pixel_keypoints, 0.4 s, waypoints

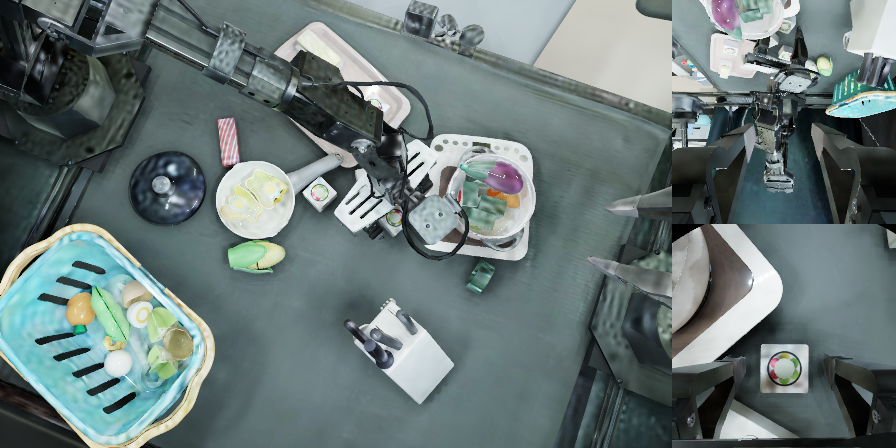R 89 -8 746, 27 45 85, -75 65 -11, 60. L 255 12 472, -75 -20 63, -37 92 -15, 46. Camera 757, -1 -18 -98

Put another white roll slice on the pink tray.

R543428507577467507539517507 L890563524750571526770469530
